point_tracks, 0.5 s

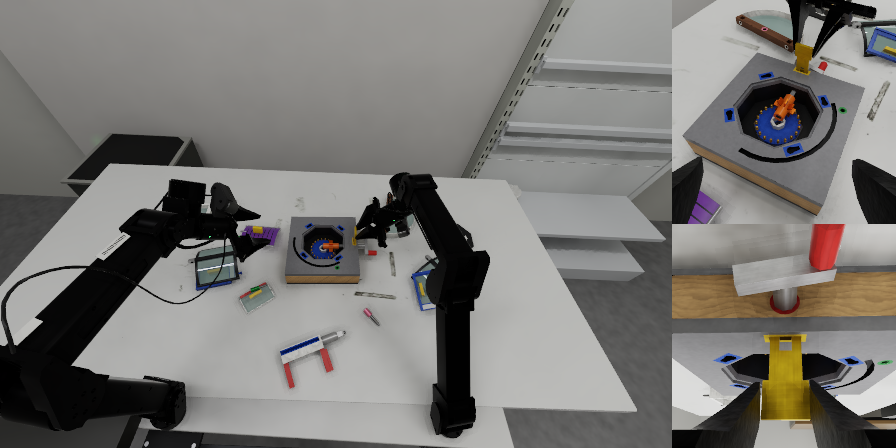R 66 25 808, -72 46 53, 1 76 -64, 29. L -185 12 664, 72 4 69, 49 68 -55, 87. Camera 739, 3 -64 -77
0: (391.5, 213.3, 0.745)
1: (357.7, 226.1, 0.824)
2: (358.7, 239.2, 0.792)
10: (208.8, 227.3, 0.581)
11: (267.9, 244.8, 0.635)
12: (253.1, 214.6, 0.694)

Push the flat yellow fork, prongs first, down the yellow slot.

0: (390.2, 216.9, 0.757)
1: (357.5, 233.1, 0.827)
2: (357.9, 238.4, 0.814)
10: (208.8, 227.3, 0.581)
11: (267.9, 244.9, 0.635)
12: (253.0, 214.5, 0.694)
